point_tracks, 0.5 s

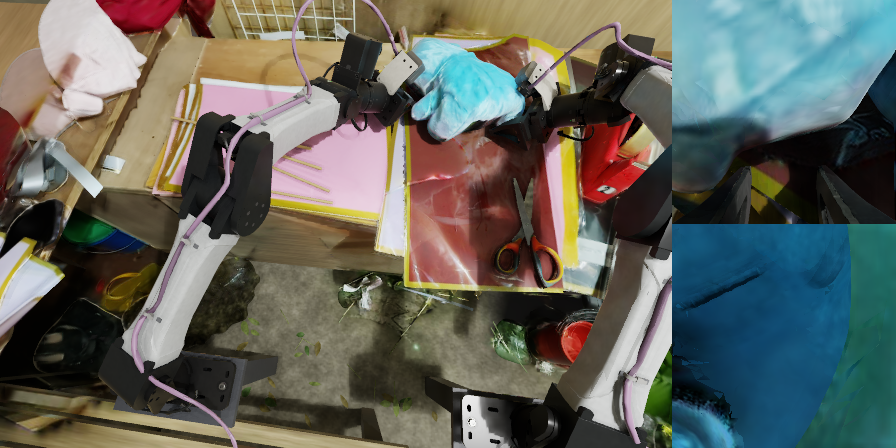R 353 -220 643, -60 -14 79, 56 -77 29, 73. L 155 -275 678, 76 -21 62, 50 79 -36, 34. Camera 585, -6 -37 -93
0: (572.9, 110.3, 0.549)
1: (494.7, 134.5, 0.630)
2: (512.5, 104.6, 0.657)
10: (368.1, 97.3, 0.604)
11: (413.0, 107.9, 0.669)
12: (398.7, 92.1, 0.688)

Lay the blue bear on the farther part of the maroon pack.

0: (576.4, 107.4, 0.544)
1: (497.4, 131.5, 0.626)
2: (515.8, 102.0, 0.652)
10: (367.6, 96.6, 0.604)
11: (412.4, 107.6, 0.669)
12: (397.8, 91.6, 0.688)
